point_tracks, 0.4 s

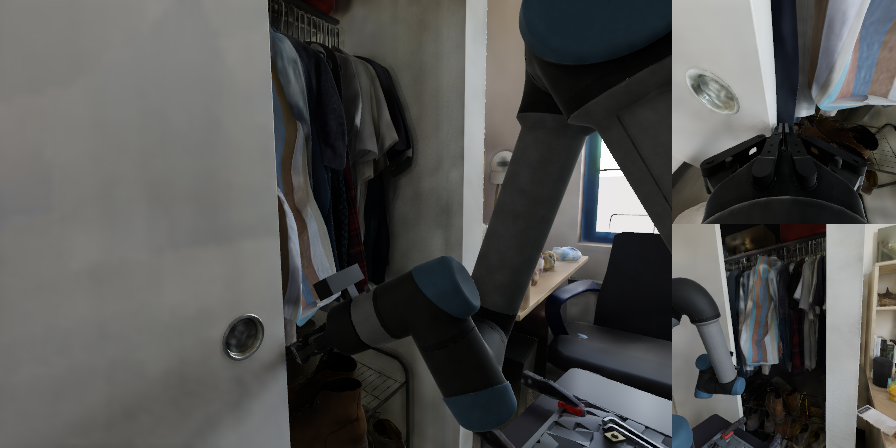R -68 207 537, -72 47 51, 52 -11 84, 1. Camera 395, -3 -99 -11
0: (348.9, 327.5, 0.476)
1: (290.5, 352.7, 0.528)
2: (298.7, 347.0, 0.546)

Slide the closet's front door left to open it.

0: (343.4, 330.1, 0.468)
1: (284.9, 355.4, 0.521)
2: (292.9, 349.9, 0.538)
